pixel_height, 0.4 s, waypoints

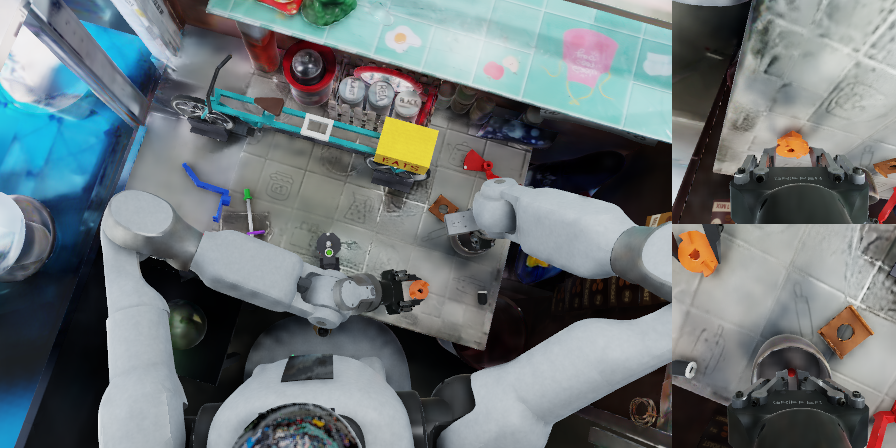R 312 1162 183, 8 100 2, -15 0 99, 11. L 188 1161 58, 68 73 8, -12 0 99, 43. Camera 1182, 0 98 18, 100 0 0

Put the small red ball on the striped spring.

R481229095500500500489 L420286119500500500487
